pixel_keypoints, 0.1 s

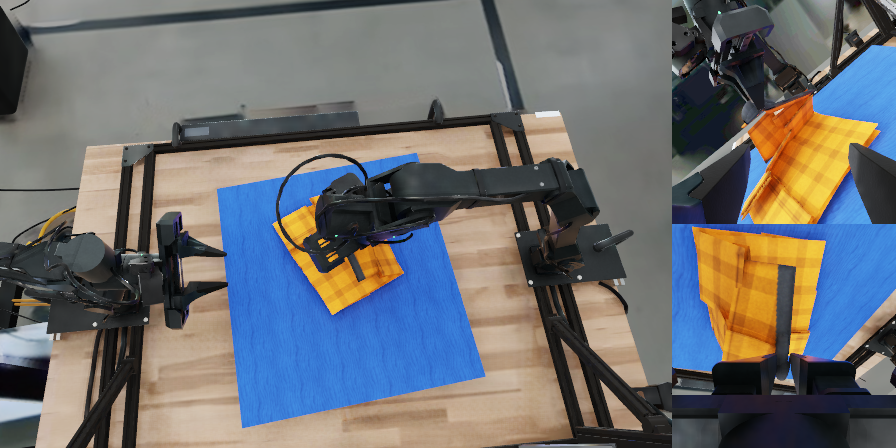R 12 20 778, -37 16 91, -78 47 -40, 13. L -191 75 738, 99 -1 11, -2 96 28, 49. Camera 966, -2 -38 -92

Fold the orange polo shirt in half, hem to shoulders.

R549484477515501473507510477 L310570500386598501384536499
